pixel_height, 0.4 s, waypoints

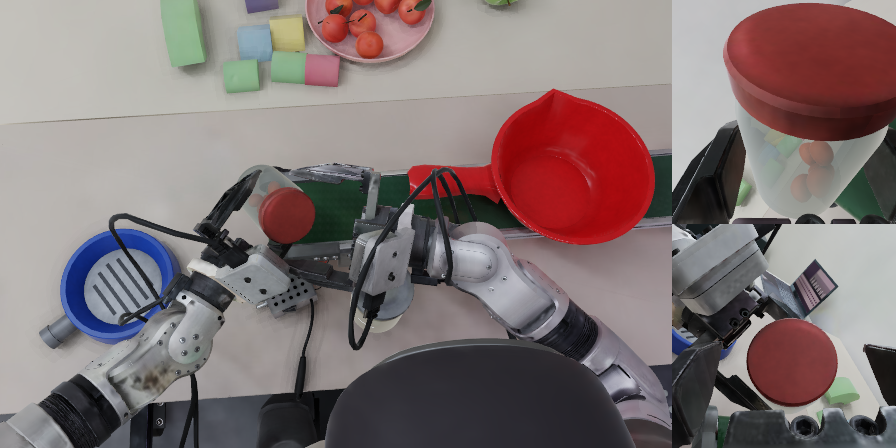R -38 518 177, -97 10 20, 11 -58 81, 85. L -65 557 218, 50 5 86, 62 67 -40, 58. Camera 730, 0 95 32, 100 0 0

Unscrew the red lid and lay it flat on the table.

R293219211500501501429 L275198172500500500458
